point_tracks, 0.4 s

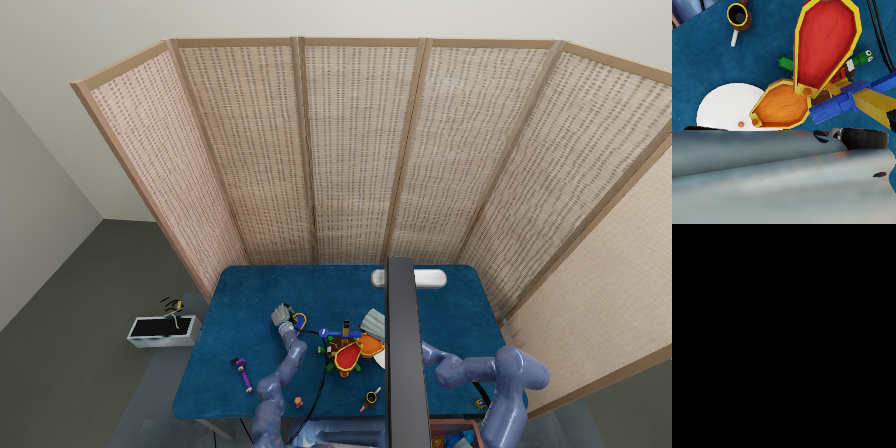R 133 396 1052, -5 66 75, -89 -36 26, 14, tips -31 89 126, -30 126 129, -28 83 92, -42 84 79, -72 97 93. L -194 429 1363, 61 22 77, -58 -54 61, 14, tips 16 85 122, 13 123 123, 15 85 84, 29 85 71, 58 99 87. Camera 1302, 0 -70 -72
0: (377.7, 319.2, 0.963)
1: (376.8, 335.2, 1.048)
2: (368.2, 330.9, 1.056)
3: (-0.031, 0.089, 0.126)
4: (-0.030, 0.126, 0.129)
5: (-0.028, 0.083, 0.092)
6: (-0.042, 0.084, 0.079)
7: (-0.072, 0.097, 0.093)
10: (275.2, 315.9, 1.271)
11: (293.0, 312.6, 1.373)
12: (296.5, 317.9, 1.353)
13: (0.016, 0.085, 0.122)
14: (0.013, 0.123, 0.123)
15: (0.015, 0.085, 0.084)
16: (0.029, 0.085, 0.071)
17: (0.058, 0.099, 0.087)

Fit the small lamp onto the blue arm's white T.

0: (377.7, 319.2, 0.963)
1: (377.3, 335.5, 1.047)
2: (367.7, 330.7, 1.057)
4: (-0.030, 0.125, 0.129)
10: (275.8, 315.8, 1.276)
11: (294.0, 313.4, 1.375)
12: (296.5, 317.0, 1.361)
13: (0.015, 0.088, 0.120)
14: (0.012, 0.118, 0.121)
